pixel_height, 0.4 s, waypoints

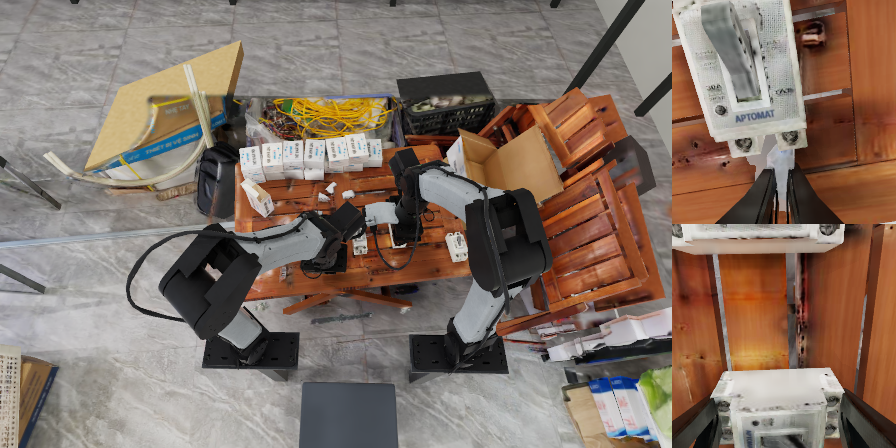R 149 852 424, -14 99 1, -11 -3 99, 68. L -29 863 336, 0 99 15, 100 0 -6, 9. Camera 883, 0 89 46, 100 0 0

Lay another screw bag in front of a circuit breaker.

R398233032495500499530 L325266019500500500515
